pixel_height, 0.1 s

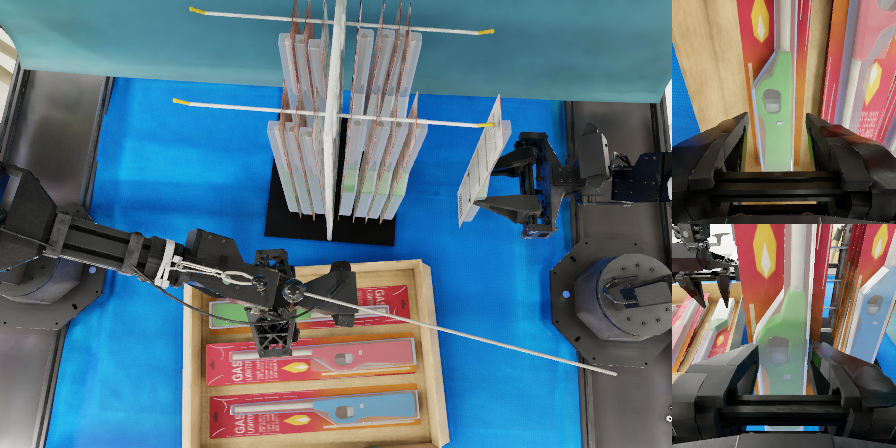R 215 751 265, -100 9 2, 2 1 100, 36. L -84 852 98, 2 100 0, 7 0 -100, 49. Camera 916, 1 96 27, 100 -1 0

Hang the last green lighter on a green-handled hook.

R477187161501500498464 L277310042500500502501
